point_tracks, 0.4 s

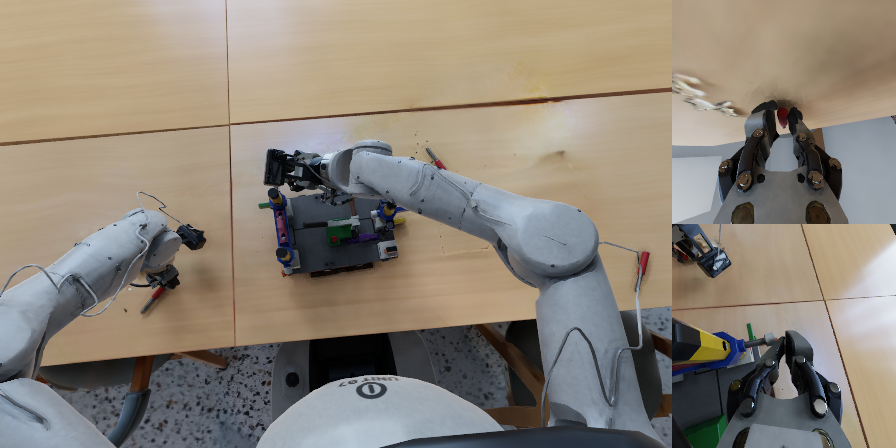R -132 -121 796, -82 -8 57, 10 -99 0, 0. L -429 148 881, -26 50 83, 78 61 -12, 14. Camera 909, 0 -21 -98
0: (319.8, 171.0, 0.728)
1: (277.7, 175.5, 0.796)
2: (278.6, 166.9, 0.796)
10: (158.6, 263.3, 0.782)
11: (171.3, 286.8, 0.879)
12: (161.6, 278.3, 0.883)

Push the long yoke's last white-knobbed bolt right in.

0: (320.4, 175.6, 0.724)
1: (278.1, 179.9, 0.792)
2: (279.0, 171.2, 0.792)
10: (158.7, 263.2, 0.782)
11: (169.3, 285.0, 0.880)
12: (163.6, 280.0, 0.882)
